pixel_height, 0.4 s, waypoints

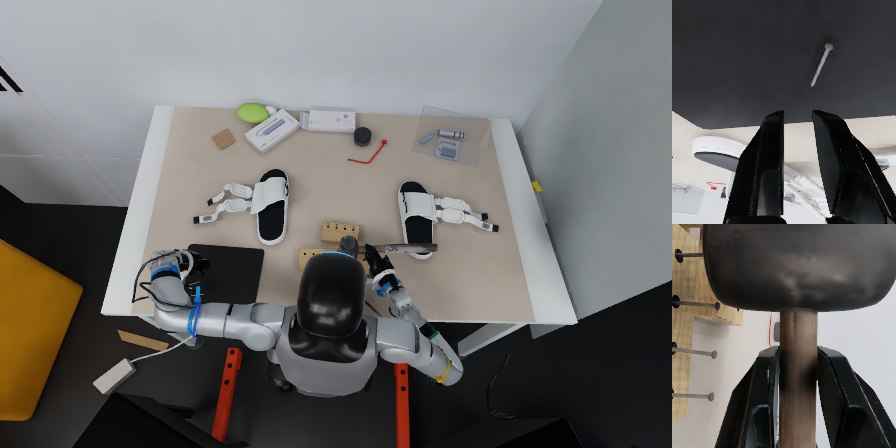R 107 946 437, -43 13 89, -5 -99 12, 20. L -354 990 411, 29 89 36, -90 13 42, 16. Camera 1037, 2 88 48, 100 -2 0

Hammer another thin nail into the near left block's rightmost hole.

R367247106506499503480 L202264041503514514500
